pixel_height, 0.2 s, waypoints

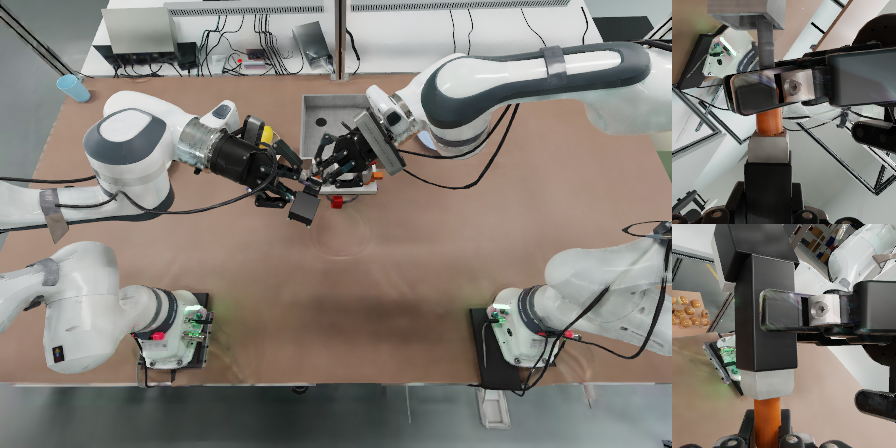R -51 518 290, -81 40 -43, -58 -59 56, 15. L -54 464 237, 91 24 -34, 40 -73 55, 28. Camera 937, -1 94 35, 100 1 0

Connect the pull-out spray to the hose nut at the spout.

R313179415502491481485 L309189471501509513472
